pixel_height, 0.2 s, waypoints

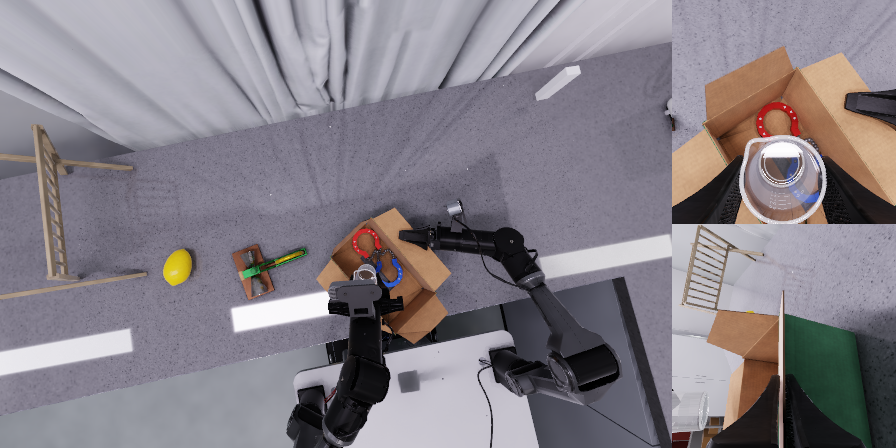R 166 752 33, -96 26 10, 28 92 26, 3. L 62 668 -67, 8 79 61, 98 -17 8, 48. Camera 867, 0 100 8, 100 0 0

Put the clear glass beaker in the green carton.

R403238109497496501497 L371262177497502504490
